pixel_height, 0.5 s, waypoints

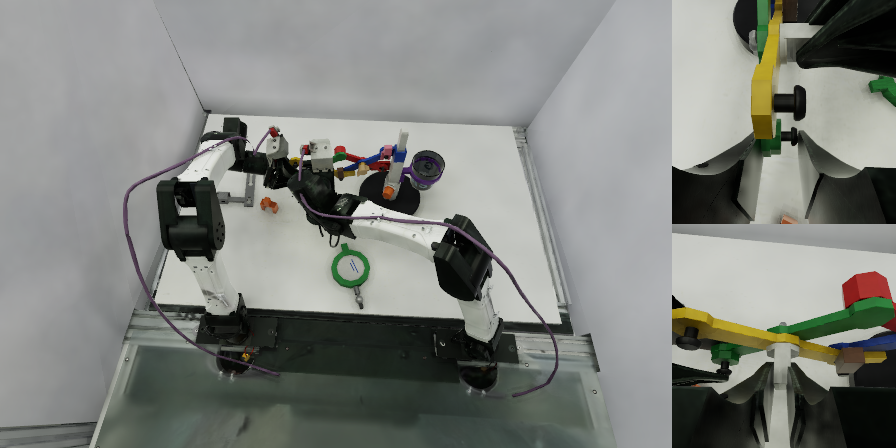R -43 733 535, -5 30 95, 100 -1 6, 12. L -107 769 555, 94 34 8, 7 2 -100, 27. Camera 930, 0 88 47, 100 0 0

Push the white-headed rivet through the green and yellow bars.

R322175197500501521488 L297178161499500500473
